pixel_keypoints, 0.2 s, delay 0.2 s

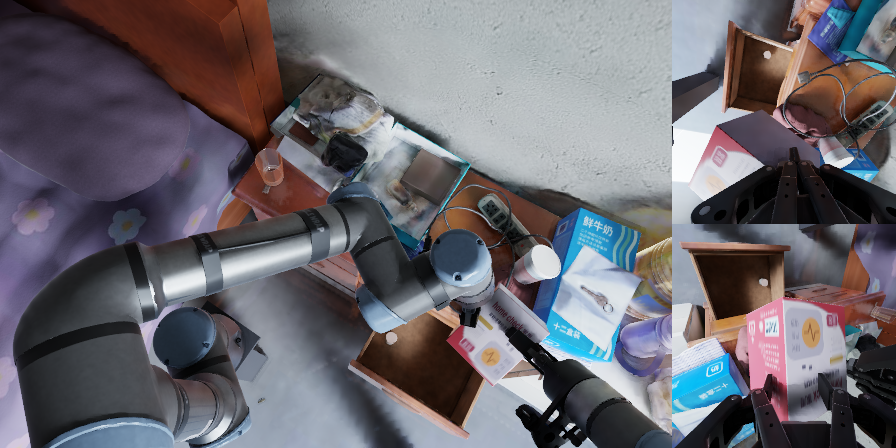R 341 216 810, -16 -26 95, -74 -61 -29, 58. L 271 145 855, 35 33 88, 25 -93 26, 0. Camera 1072, 0 -37 -93

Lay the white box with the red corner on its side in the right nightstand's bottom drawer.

R713750519679704512662681520 L621613513628625511626636513
